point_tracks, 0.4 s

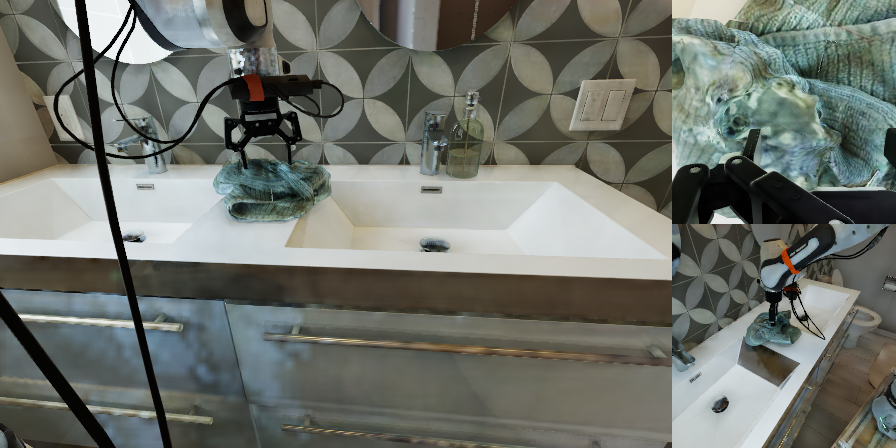R -143 -121 691, 4 89 45, -93 20 -31, 84. Camera 264, -3 -90 -44
0: (259.7, 106.2, 0.637)
1: (292.0, 162.8, 0.707)
2: (242.7, 169.9, 0.675)

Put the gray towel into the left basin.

0: (261.0, 123.3, 0.639)
1: (283.0, 179.9, 0.701)
2: (254.3, 184.2, 0.683)
